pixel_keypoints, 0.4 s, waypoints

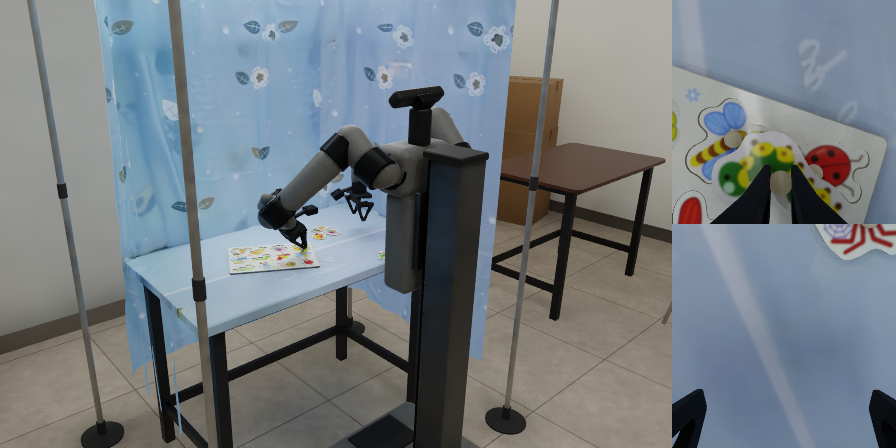R 87 -36 2257, 0 94 34, -36 -32 88, 88. L -112 72 2022, 44 71 55, 50 31 -81, 11. Camera 820, 0 -94 -34

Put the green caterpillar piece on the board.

R523441500529493498516479502 L444506463463554448464550446
